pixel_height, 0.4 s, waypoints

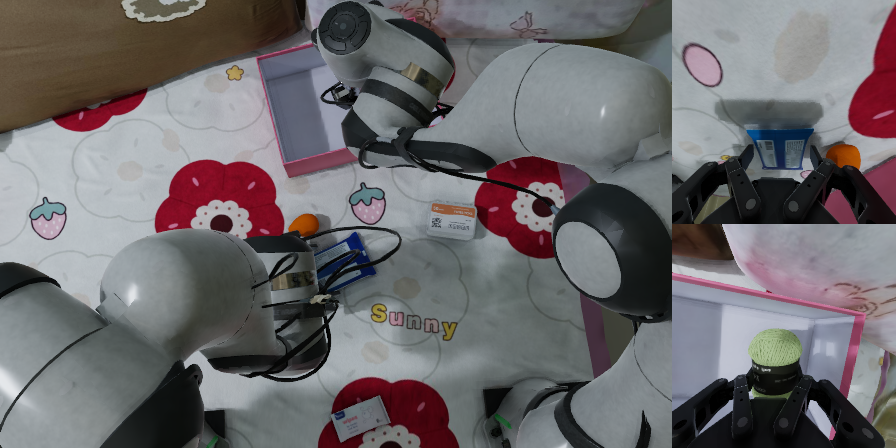R 77 1037 477, 19 96 20, 91 -25 34, 64. L -19 1109 170, 47 86 19, -43 3 90, 89. Camera 1111, 0 97 22, 100 0 0

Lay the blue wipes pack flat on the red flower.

R381093081497515501465 L325271003500500500501
